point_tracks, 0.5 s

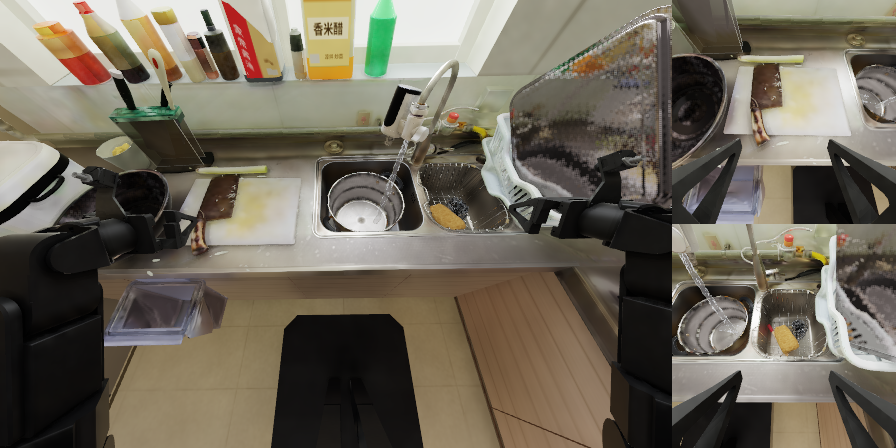R 425 -32 394, 0 -29 96, 100 -2 -1, 99. L -349 -4 389, 0 -26 97, 100 -2 -1, 99. Base. Camera 710, -1 -50 -86
0: (622.6, 225.3, 0.279)
1: (510.4, 209.1, 0.394)
2: (567.5, 208.0, 0.393)
10: (96.0, 242.3, 0.273)
11: (196.2, 221.3, 0.389)
12: (138.9, 222.5, 0.390)
base: (0.000, 0.000, 0.000)

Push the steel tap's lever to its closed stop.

0: (622.5, 225.1, 0.279)
1: (510.2, 209.0, 0.394)
2: (567.3, 207.9, 0.394)
10: (96.0, 242.3, 0.273)
11: (196.1, 221.2, 0.389)
12: (139.0, 222.4, 0.390)
base: (0.025, 0.001, 0.000)
